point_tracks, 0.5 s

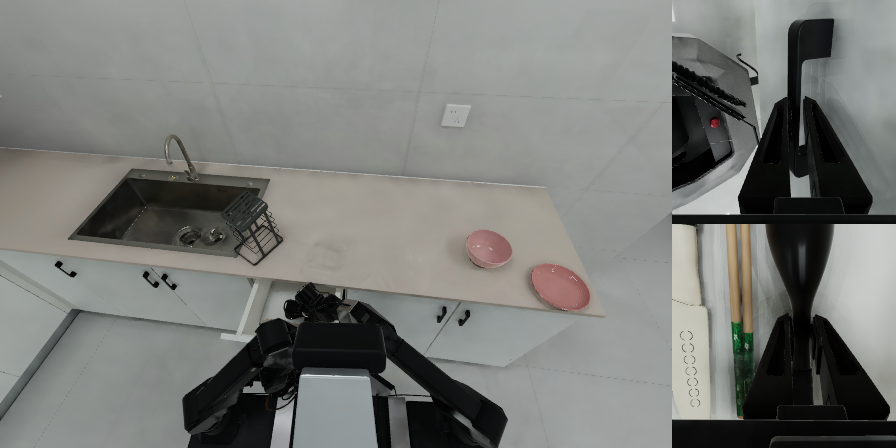R -112 350 1109, -38 38 84, 16 -87 46, 11. L -183 462 960, -17 17 97, 10 -98 19, 8. Camera 903, -2 -64 -76
0: (316.8, 312.1, 1.008)
1: (305.7, 320.0, 1.102)
2: (307.4, 311.8, 1.116)
10: (279.7, 376.7, 0.843)
11: (280.9, 359.8, 0.962)
12: (279.7, 368.9, 0.957)

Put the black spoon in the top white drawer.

0: (317.5, 311.5, 1.010)
1: (306.6, 318.0, 1.107)
2: (307.7, 312.6, 1.116)
10: (279.7, 376.7, 0.843)
11: (280.7, 361.1, 0.962)
12: (279.9, 367.6, 0.958)
